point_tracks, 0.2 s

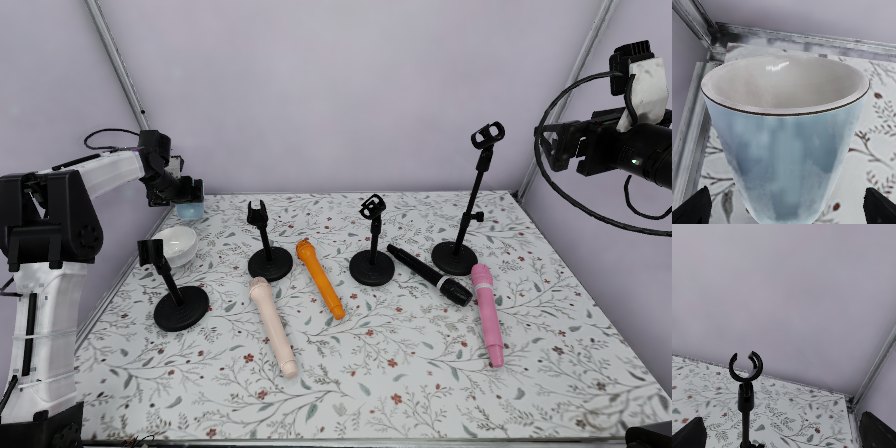R 354 -147 454, -16 -54 83, 97 -24 3, 92. L -436 -68 867, -7 27 96, 99 -10 10, 92. Camera 579, -1 -77 -64
0: (654.3, 153.9, 0.355)
1: (536.3, 135.0, 0.453)
2: (606.8, 117.5, 0.456)
10: (164.3, 183.7, 0.752)
11: (204.4, 198.4, 0.873)
12: (163.8, 202.1, 0.862)

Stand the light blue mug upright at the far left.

0: (654.3, 153.8, 0.355)
1: (536.3, 134.9, 0.452)
2: (606.8, 117.4, 0.456)
10: (154.1, 174.1, 0.701)
11: (197.7, 190.3, 0.823)
12: (154.1, 194.3, 0.810)
